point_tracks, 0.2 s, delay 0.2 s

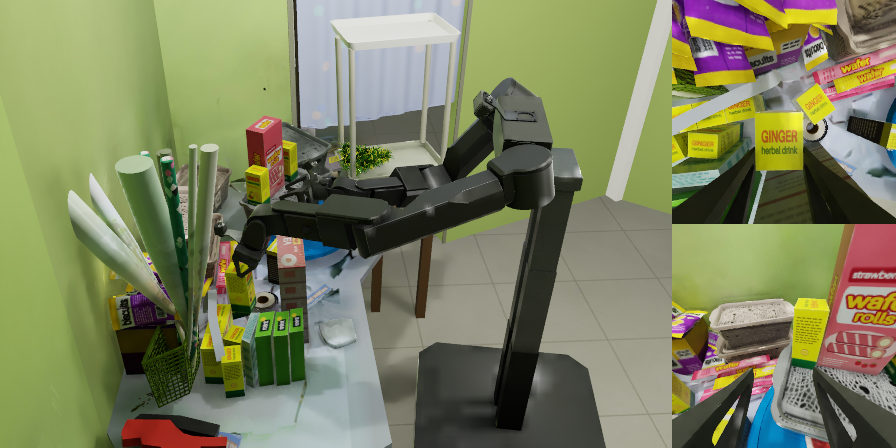R -149 -93 2003, -96 4 26, 20 -55 81, 63. L -239 115 1740, -34 74 58, 23 -54 81, 46. Camera 1254, 0 -83 -56
0: (324.7, 190.7, 1.972)
1: (282.6, 200.0, 1.970)
2: (289.7, 185.9, 2.037)
10: (256.4, 234.5, 1.670)
11: (248.5, 260.8, 1.767)
12: (239.8, 275.8, 1.714)

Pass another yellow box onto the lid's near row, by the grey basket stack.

0: (327.6, 189.6, 1.972)
1: (286.5, 202.4, 1.954)
2: (289.5, 187.7, 2.023)
10: (252.1, 205.2, 1.615)
11: (241.4, 233.5, 1.709)
12: (233.5, 246.6, 1.662)
